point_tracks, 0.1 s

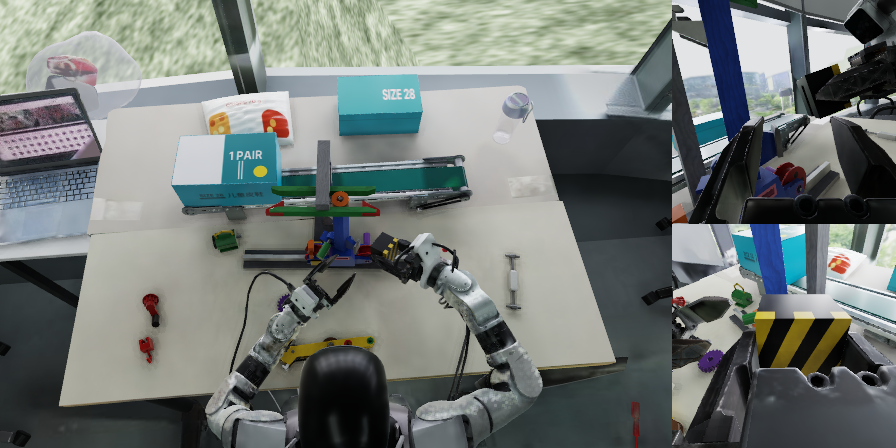R 97 55 973, -79 -39 47, 60 -65 47, 44. L 15 89 966, 70 -72 1, 70 68 -21, 46. Camera 1063, -2 -45 -90
0: (435.9, 277.3, 0.917)
1: (374.6, 261.8, 0.958)
2: (392.0, 240.5, 0.988)
10: (302.1, 311.0, 0.964)
11: (355.3, 279.9, 0.959)
12: (332.2, 256.9, 0.973)

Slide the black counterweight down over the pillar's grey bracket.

0: (428.8, 270.9, 0.922)
1: (372.5, 248.1, 0.963)
2: (377.6, 240.8, 0.971)
10: (301.1, 312.1, 0.967)
11: (355.0, 282.3, 0.965)
12: (332.4, 258.9, 0.980)
